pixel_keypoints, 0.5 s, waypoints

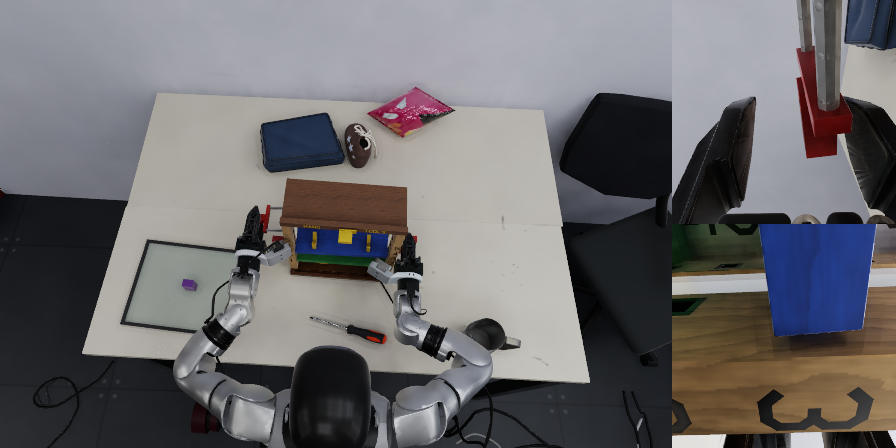R 169 35 1043, 8 -90 42, 2 -42 -91, 16. L -175 -18 992, 9 -91 42, -2 42 91, 46. Camera 1096, 2 -42 -91

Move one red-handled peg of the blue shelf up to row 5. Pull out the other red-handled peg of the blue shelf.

R571596500571525493572520507 L407591486419523490414503484
